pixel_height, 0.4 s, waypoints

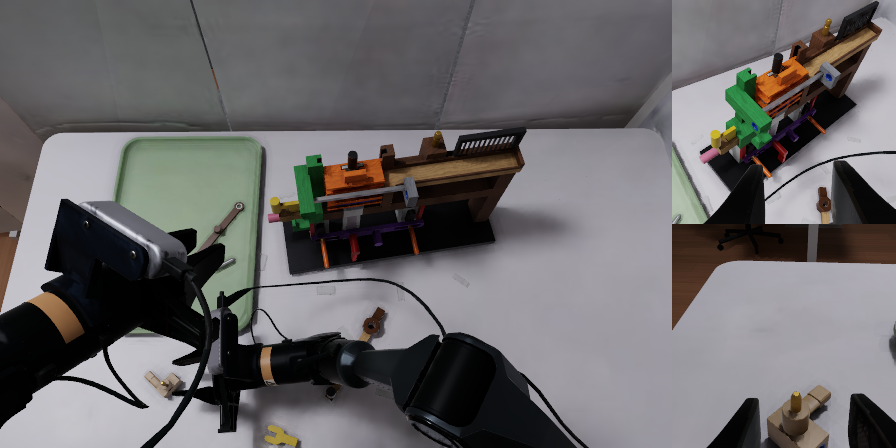R -224 804 118, -96 26 -8, -9 -1 100, 38. L -123 450 179, 54 52 66, 83 -18 -53, 29. Camera 864, 0 91 41, 100 0 0

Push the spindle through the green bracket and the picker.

R168383037500500500499 L197249421502500499501
